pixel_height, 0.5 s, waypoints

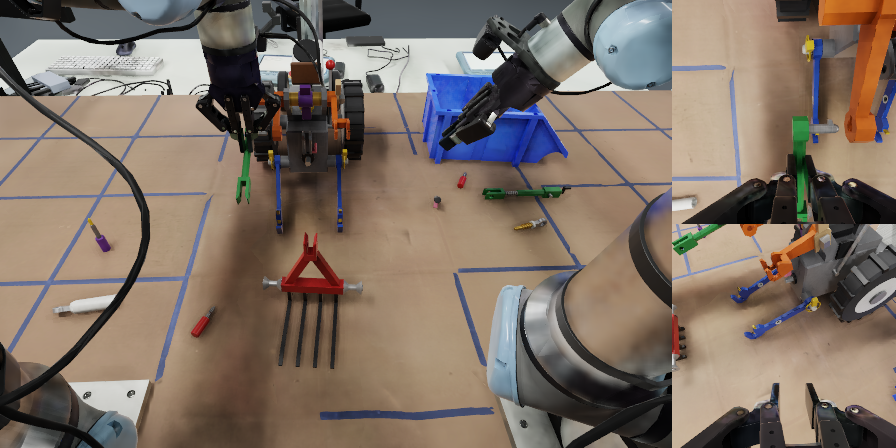R 195 353 569, -55 81 20, 34 -1 94, 27. L -147 367 567, 0 100 1, 100 0 4, 10. Camera 562, 1 70 71, 100 -1 0

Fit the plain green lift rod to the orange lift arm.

R449138209500500500499 L250143196499500499490
